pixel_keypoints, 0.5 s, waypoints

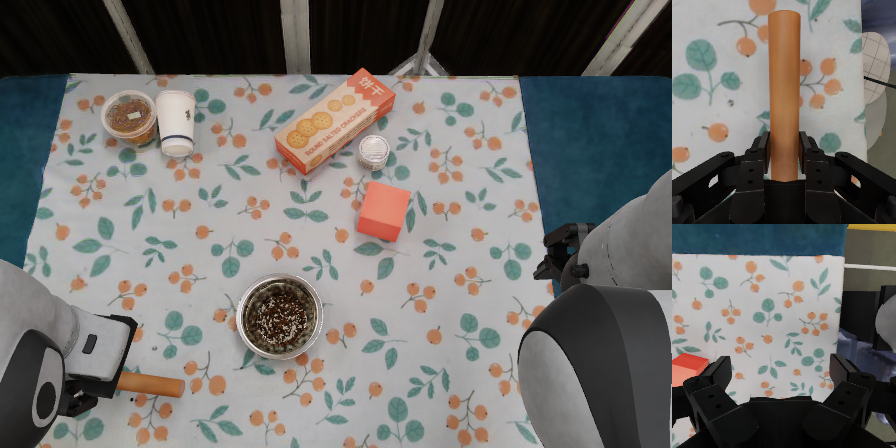R 226 98 527, -1 38 92, 3 92 -38, 85. L -325 217 718, 1 50 87, -14 86 -49, 25. Camera 831, 2 -36 -93

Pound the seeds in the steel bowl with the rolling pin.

L190645371275701380281677363
